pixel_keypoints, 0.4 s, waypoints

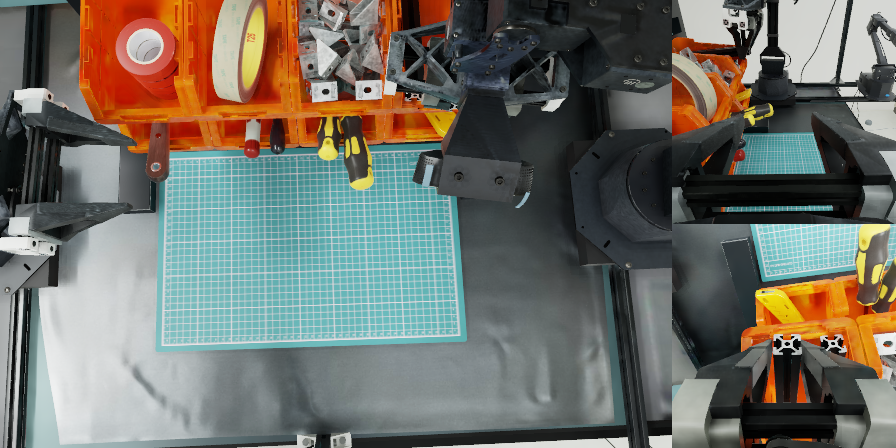R 122 -127 549, 3 8 100, -99 -11 4, 19. L -209 -48 516, 100 -1 -1, 0 98 -19, 56. Camera 810, -1 -18 -98

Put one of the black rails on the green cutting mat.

R671580412644554433622554431 L156425500
